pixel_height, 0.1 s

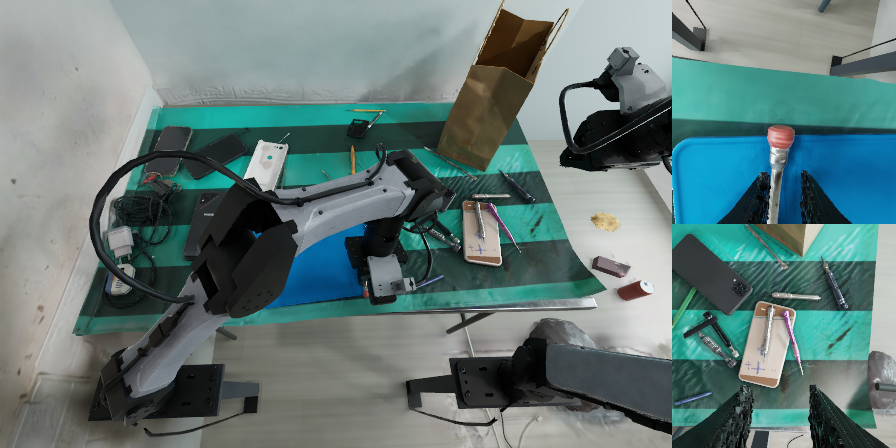R 360 342 298, -2 92 40, 100 -1 8, 33. L 67 578 192, -13 94 -33, -97 -20 -17, 19. Camera 609, 1 88 48, 100 -1 0

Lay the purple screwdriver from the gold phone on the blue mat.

R550174200491487491495 L359256115518474488501
